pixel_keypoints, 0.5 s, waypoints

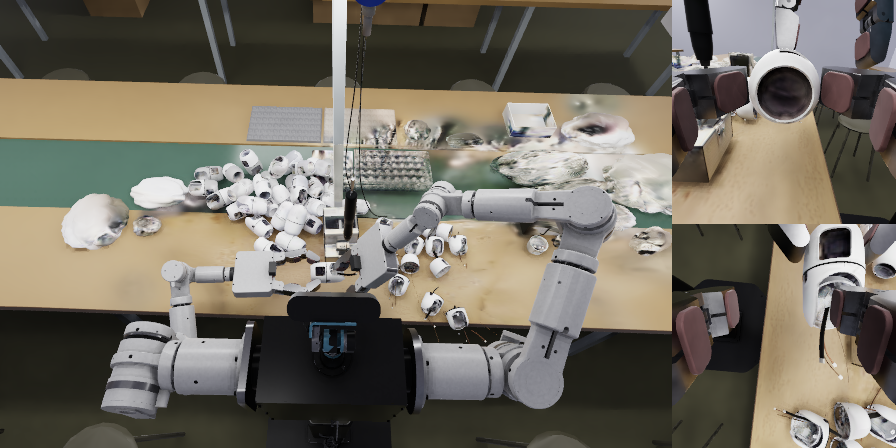R 14 193 1295, -45 47 76, -5 -86 51, 101. L -53 161 1346, 100 -2 5, 5 83 -56, 46. Camera 1415, 2 -52 -85

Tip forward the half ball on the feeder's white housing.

R518572512502619512500568512 L448573500485582503484562497
